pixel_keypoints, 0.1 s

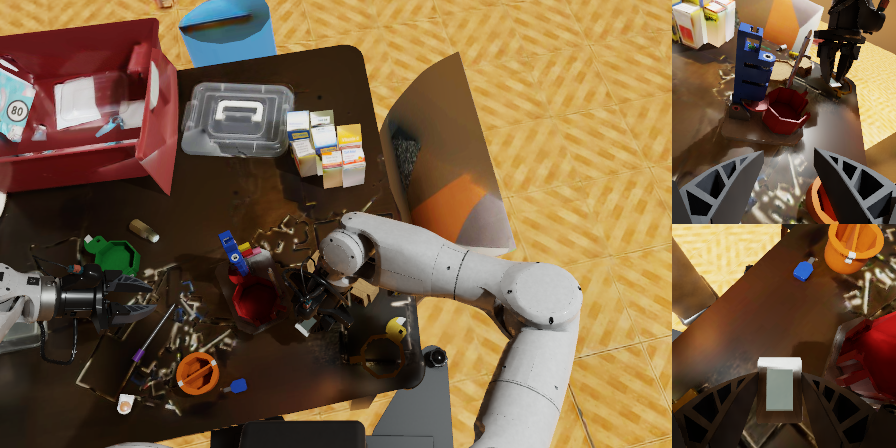R -53 195 1093, -34 66 67, -76 -61 21, 33. L -355 141 1020, 79 8 61, 40 69 -61, 50. Camera 1194, -1 -38 -92

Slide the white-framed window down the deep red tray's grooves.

R479568465453626463448614457 L246611500317631502310592498
